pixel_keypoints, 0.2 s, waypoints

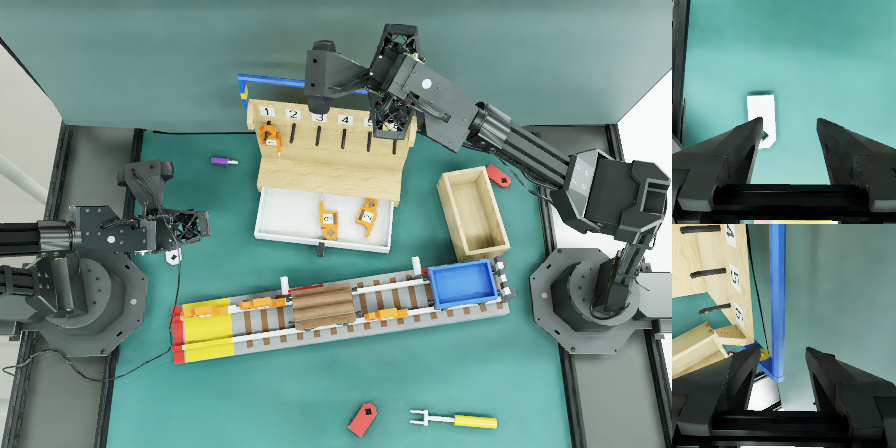R 84 -206 808, 4 -19 98, 10 -98 -20, 34. L -301 10 999, -6 -4 100, 98 -18 5, 39. Camera 1035, 1 -33 -94

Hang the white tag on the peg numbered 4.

R560291500553327500557269499 L315517514346516513318525512
